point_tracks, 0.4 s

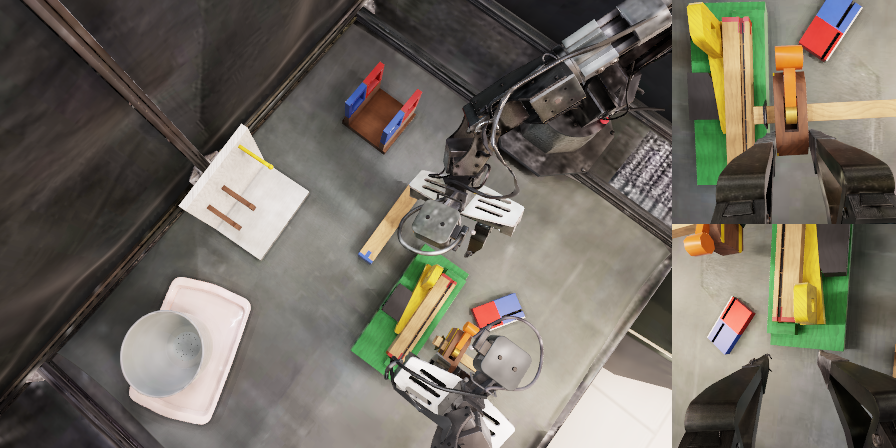R 181 32 660, 6 71 70, -80 -39 46, 36. L 160 205 628, 23 -18 96, 82 57 -9, 24. Camera 766, 0 -18 -98
0: (466.5, 183.8, 0.576)
1: (471.5, 252.3, 0.647)
2: (437.9, 237.5, 0.672)
10: (447.9, 414.0, 0.513)
11: (458.6, 373.4, 0.626)
12: (433.4, 355.6, 0.630)

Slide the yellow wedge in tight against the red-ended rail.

0: (468.0, 201.6, 0.544)
1: (468.5, 261.2, 0.631)
2: (433.9, 243.8, 0.651)
10: (439.6, 468.5, 0.520)
11: (448.2, 412.9, 0.632)
12: (436.9, 404.3, 0.634)
